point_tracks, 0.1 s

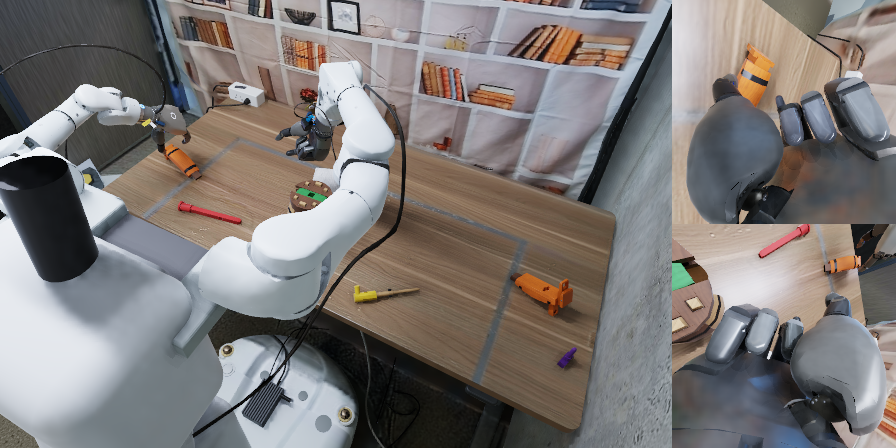R -145 -218 1229, -91 27 30, -40 -55 -73, 48, tips -66 -135 233, -63 -195 232, -28 -136 138, -7 -141 132, 7 -152 120. L -538 -261 1432, -43 29 86, 66 -55 52, 63, tips -74 130 222, -74 207 222, -32 148 126, -15 158 120, 5 162 111. Camera 965, 0 -68 -73
0: (322.9, 132.4, 1.193)
1: (290.1, 154.7, 1.254)
2: (278.3, 138.2, 1.205)
3: (-0.066, -0.135, 0.233)
4: (-0.063, -0.195, 0.232)
5: (-0.028, -0.136, 0.138)
6: (-0.007, -0.141, 0.132)
7: (0.007, -0.152, 0.120)
10: (176.1, 126.8, 1.329)
11: (182.5, 138.8, 1.453)
12: (160.9, 150.4, 1.410)
13: (-0.074, 0.130, 0.222)
14: (-0.074, 0.207, 0.222)
15: (-0.032, 0.148, 0.126)
16: (-0.015, 0.158, 0.120)
17: (0.005, 0.162, 0.111)

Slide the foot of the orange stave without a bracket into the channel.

0: (323.0, 132.4, 1.193)
1: (290.4, 155.0, 1.255)
2: (278.2, 138.0, 1.204)
3: (-0.065, -0.136, 0.233)
10: (175.9, 128.1, 1.339)
11: (183.0, 139.9, 1.464)
12: (160.8, 151.9, 1.419)
13: (-0.073, 0.131, 0.222)
14: (-0.074, 0.206, 0.222)
